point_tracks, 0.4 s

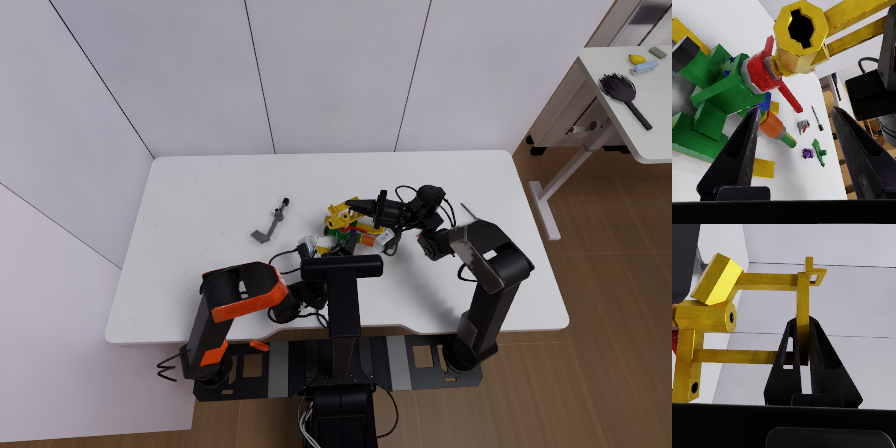R 34 -48 861, -98 -18 9, 1 -49 -87, 9. L 32 39 914, 43 -68 59, 52 -34 -78, 59. Camera 921, 1 -49 -87
0: (398.9, 213.3, 0.850)
1: (349.7, 207.6, 0.873)
2: (350.2, 201.2, 0.848)
10: (327.9, 274.6, 0.843)
11: (357.1, 234.2, 0.883)
12: (340.4, 243.6, 0.945)

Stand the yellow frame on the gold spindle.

0: (398.5, 214.5, 0.856)
1: (349.7, 208.3, 0.877)
2: (350.1, 203.3, 0.857)
10: (327.9, 274.7, 0.844)
11: (357.3, 234.2, 0.883)
12: (340.3, 243.7, 0.945)
